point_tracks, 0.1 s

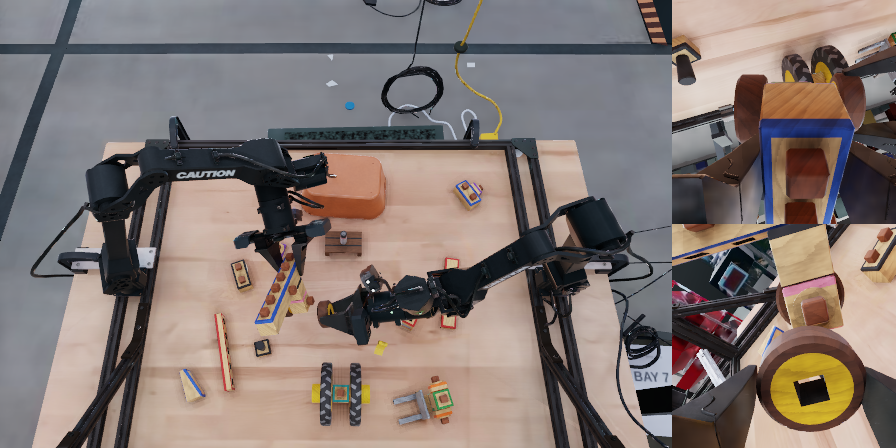R -11 172 893, -95 16 26, 22 -25 94, 51. L -85 89 893, 22 95 21, 95 -16 -28, 31. Camera 1021, -1 -41 -91
0: (392.1, 306.8, 0.861)
1: (325.9, 322.2, 0.859)
2: (334.5, 306.0, 0.927)
10: (276.0, 210.6, 0.868)
11: (303.9, 269.0, 0.886)
12: (279.2, 272.5, 0.900)

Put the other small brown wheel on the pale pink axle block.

0: (389.7, 298.9, 0.859)
1: (326.0, 308.9, 0.878)
2: (330.0, 302.4, 0.906)
10: (275.9, 210.5, 0.867)
11: (296.2, 270.0, 0.890)
12: (286.6, 271.4, 0.896)
